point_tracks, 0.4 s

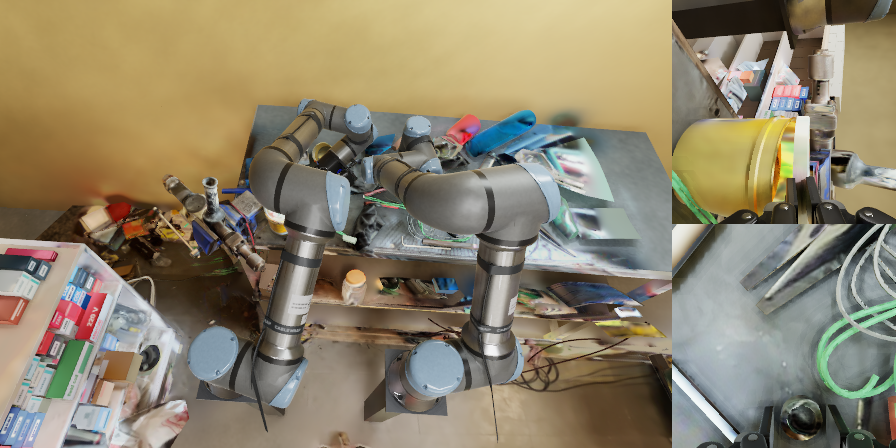R 228 -120 1331, -2 52 86, -31 81 -50, 39. L -122 -93 1172, -73 68 -8, -20 -33 -92, 10. Camera 1088, 2 -51 -86
0: (405.8, 169.1, 1.228)
1: (401.5, 184.4, 1.346)
2: (397.8, 197.0, 1.316)
10: (325.3, 169.3, 1.182)
11: (296.0, 192.7, 1.158)
12: (298.8, 196.5, 1.186)

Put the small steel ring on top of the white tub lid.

10: (325.0, 170.3, 1.181)
11: (296.0, 194.3, 1.162)
12: (297.9, 196.8, 1.181)
